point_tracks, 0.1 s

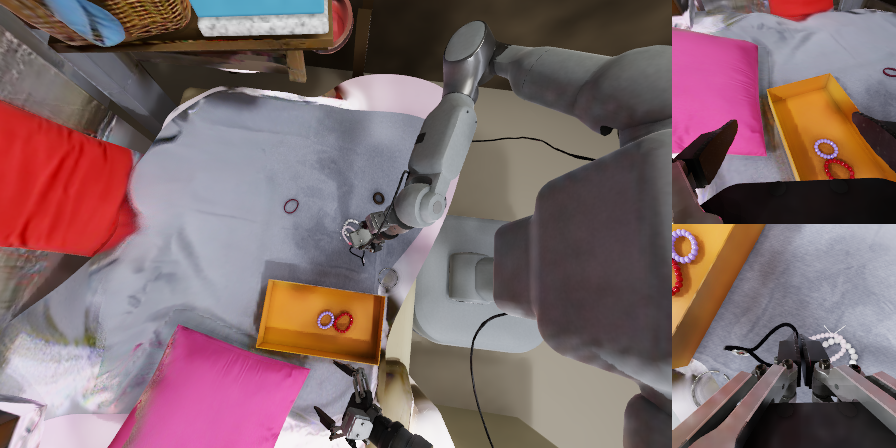R 55 67 817, -39 33 86, -34 -92 20, 6. L -28 367 615, -73 -22 65, 41 -90 16, 100. Camera 915, 0 -21 -98
0: (374.1, 234.0, 0.714)
1: (355.5, 249.8, 0.814)
2: (352.4, 241.9, 0.819)
10: (365.3, 418.5, 0.537)
11: (334.3, 357.2, 0.624)
12: (312.8, 408.8, 0.605)

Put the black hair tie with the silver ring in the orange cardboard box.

0: (371.4, 256.1, 0.703)
1: (353.9, 270.3, 0.802)
2: (350.7, 264.4, 0.806)
